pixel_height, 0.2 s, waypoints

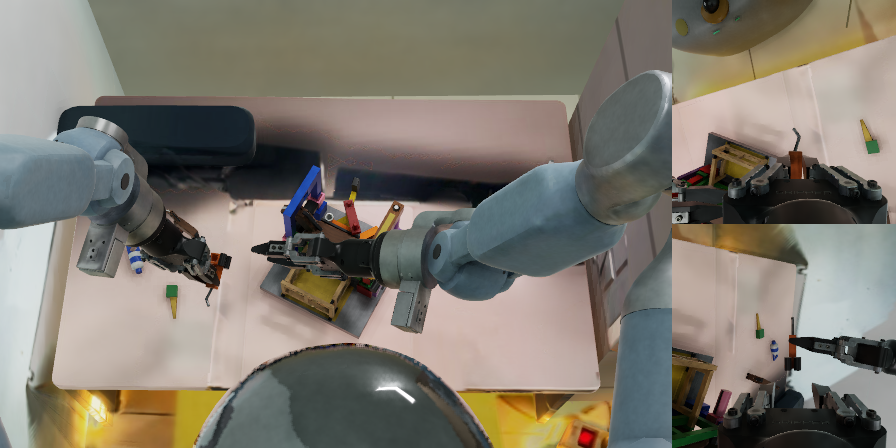R -94 1061 465, -87 43 23, -46 -89 -7, 40. L -172 1096 440, 35 93 -6, -90 36 25, 14. Camera 1215, 0 90 43, 100 0 0

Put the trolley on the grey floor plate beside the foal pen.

R266254154500500500499 L216278123501505498486
